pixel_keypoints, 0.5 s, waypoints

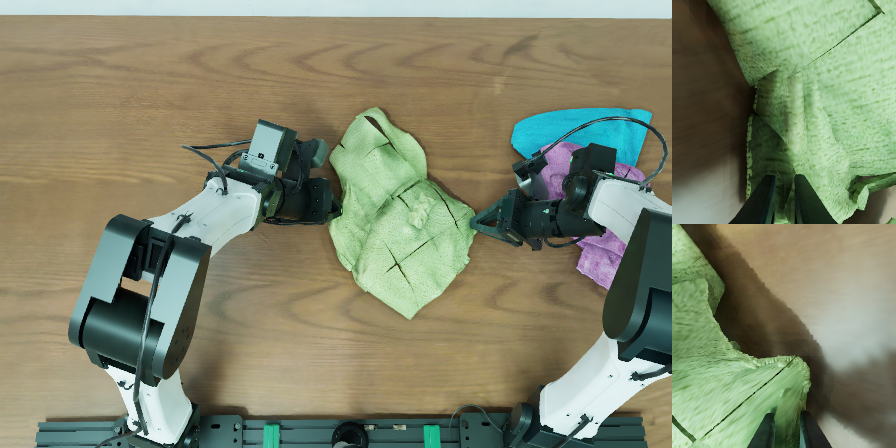R 234 -1 939, -71 5 71, 67 38 64, 10. L -4 -25 928, 63 10 77, 78 -5 -63, 10. Camera 908, 2 -33 -94

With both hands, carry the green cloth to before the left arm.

R715489490640491493646497487 L445474510500492514490493506
